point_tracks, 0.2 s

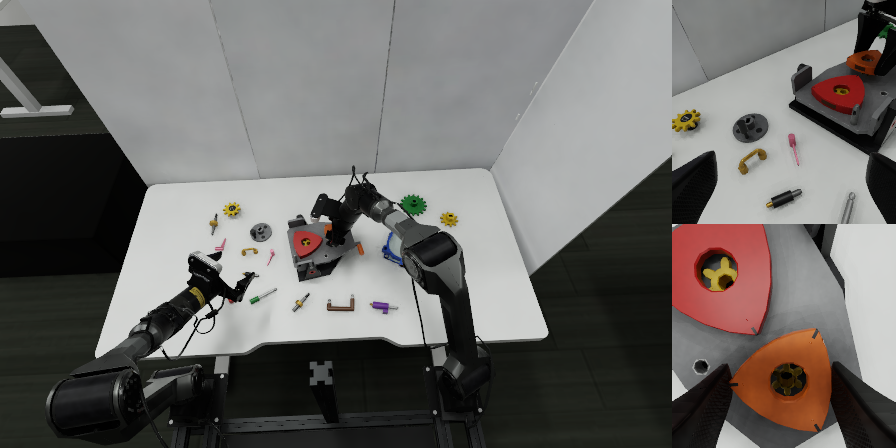R -7 26 1052, -31 44 84, 29 -80 53, 61. L -256 106 913, 42 -42 80, 85 48 -20, 97. Camera 970, -2 -56 -83
0: (347.7, 213.9, 0.951)
1: (329.3, 244.7, 1.031)
2: (337.6, 221.9, 1.074)
10: (199.4, 293.7, 0.816)
11: (252.9, 278.3, 0.901)
12: (215.8, 254.8, 0.925)

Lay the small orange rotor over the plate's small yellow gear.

0: (348.0, 215.6, 0.955)
1: (332.0, 240.7, 1.044)
2: (336.1, 229.3, 1.066)
10: (199.4, 293.7, 0.817)
11: (252.8, 278.3, 0.901)
12: (215.8, 254.8, 0.925)
